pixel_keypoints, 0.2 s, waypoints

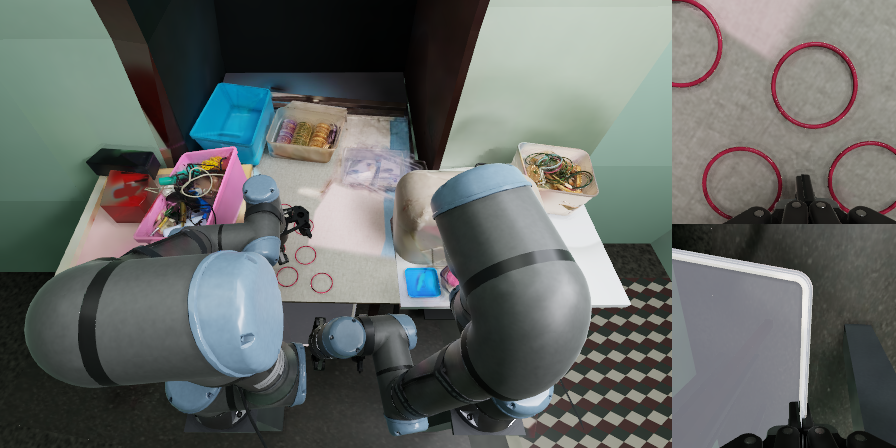R -59 326 944, -25 36 90, -2 92 -38, 3. L -159 96 1006, 1 55 83, 40 76 -51, 0. Camera 921, -1 -55 -84

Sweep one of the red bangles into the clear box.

R488676500479675499478685502 L440521509447558508445549508
